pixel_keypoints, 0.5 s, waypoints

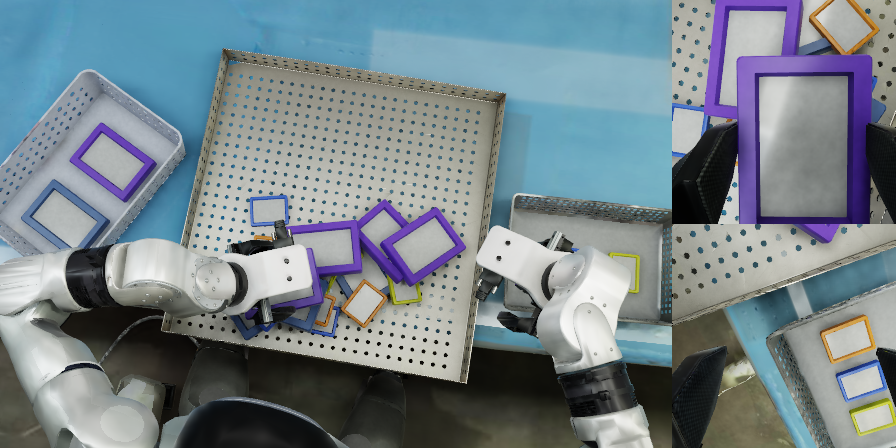R 223 75 857, -15 11 98, 49 -86 17, 85. L -60 71 875, 49 4 87, 20 97 -16, 65. Camera 966, 0 -19 -98

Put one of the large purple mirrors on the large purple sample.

R658592532614648534640529524 L365495523431499531405425514
